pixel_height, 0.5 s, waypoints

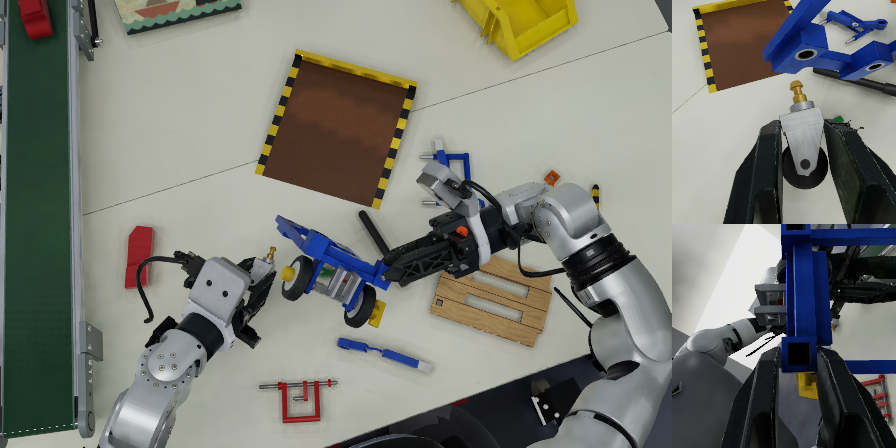R 54 745 214, -92 -5 -39, -26 82 52, 18. L -89 828 237, 49 44 75, 83 1 -55, 23. Camera 947, 0 94 34, 100 0 0

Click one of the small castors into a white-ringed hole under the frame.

R388271202500500500482 L267270121507511499477
